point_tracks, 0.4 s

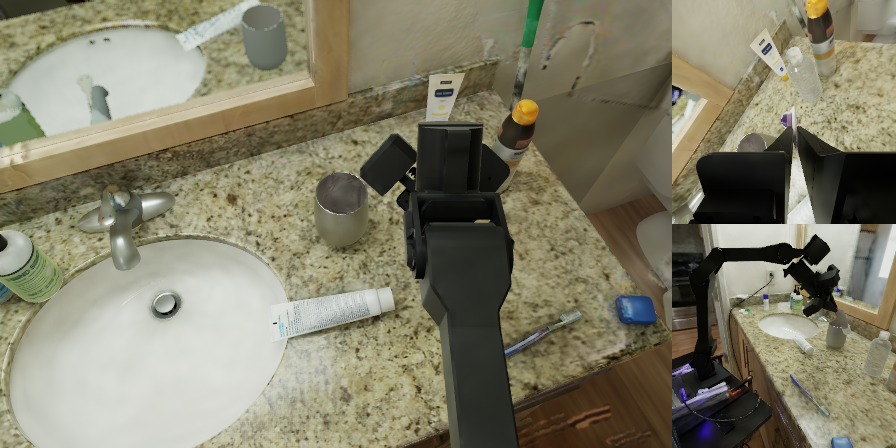R 121 -37 657, 12 -27 96, 75 66 10, 2. Camera 758, -1 -52 -85
0: (439.2, 219.4, 0.542)
1: (425.7, 188.4, 0.655)
2: (438.7, 200.2, 0.658)

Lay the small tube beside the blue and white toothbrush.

0: (458.3, 225.3, 0.546)
1: (444.3, 194.0, 0.660)
2: (455.9, 204.5, 0.661)
